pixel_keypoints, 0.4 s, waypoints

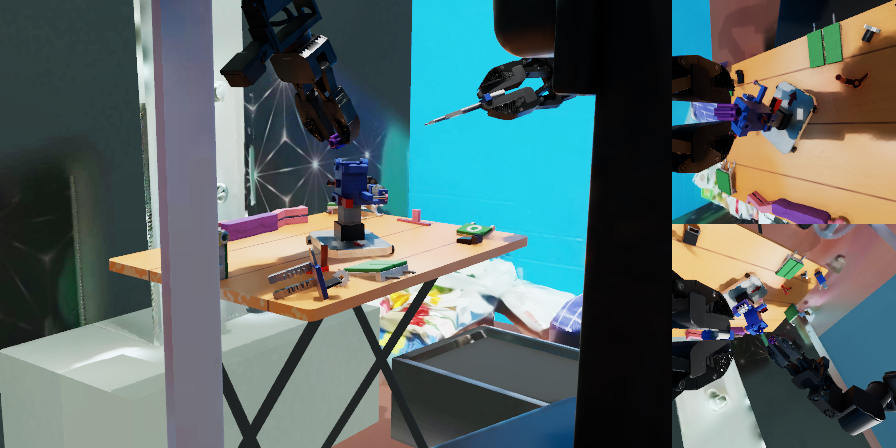R 247 -202 1382, -92 34 -18, -37 -91 21, 11. L 3 -136 1320, 37 77 51, -72 -11 69, 21. Camera 311, 0 -98 -20

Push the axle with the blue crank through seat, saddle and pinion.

R708287513647320506641306508 L480262521504366507511369515
